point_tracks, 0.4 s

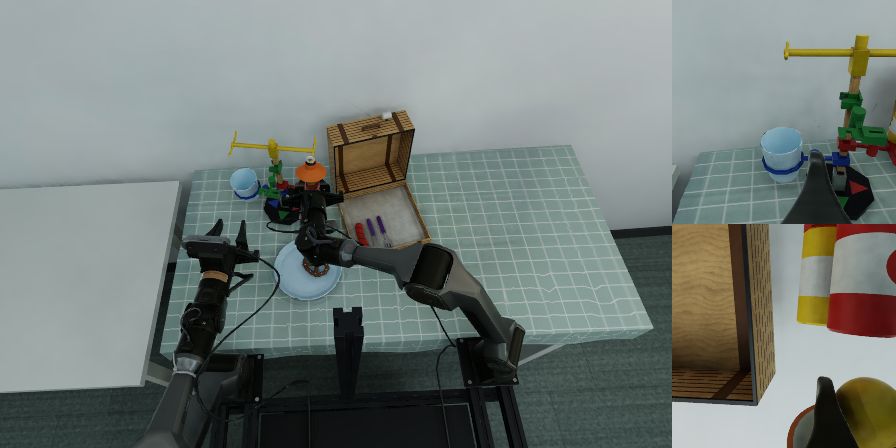R -61 -109 959, -9 -71 70, -100 7 -6, 33. L -225 5 834, 6 -79 61, 100 7 -1, 44. Camera 981, -2 -50 -87
0: (313.7, 213.6, 0.875)
1: (322.1, 179.5, 0.960)
2: (300.7, 180.7, 0.957)
10: (217.7, 274.5, 0.761)
11: (246.2, 227.2, 0.834)
12: (216.9, 225.1, 0.834)

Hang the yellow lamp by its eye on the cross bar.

0: (315.1, 213.8, 0.886)
1: (317.0, 178.3, 0.965)
2: (309.0, 178.8, 0.964)
10: (218.1, 274.1, 0.763)
11: (246.9, 227.4, 0.837)
12: (217.2, 225.2, 0.838)
